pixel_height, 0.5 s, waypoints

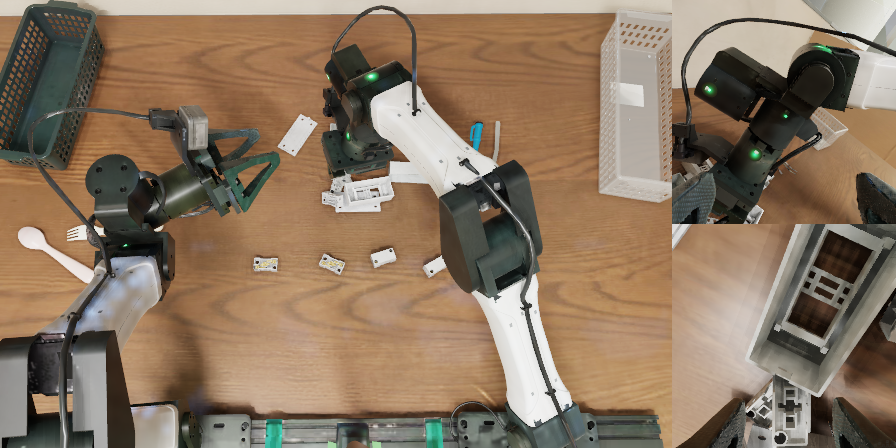R 21 868 399, -23 97 -5, 92 23 31, 43. L -92 656 333, 85 1 52, 45 -49 -74, 68. Camera 899, 1 94 33, 100 -1 0

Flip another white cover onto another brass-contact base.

R345172028499500499496 L261149243500500500501
